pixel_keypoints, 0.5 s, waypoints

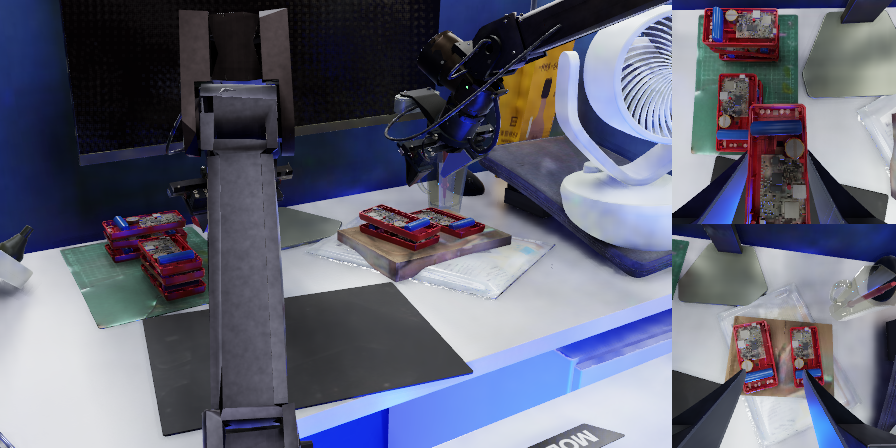R 141 -73 1045, -28 62 73, 83 -22 51, 66. L -152 -3 951, -24 69 68, 86 -17 48, 60. Camera 427, -1 -94 -35

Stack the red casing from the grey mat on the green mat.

R623347483566454462609434484 L395390515407483509362495518
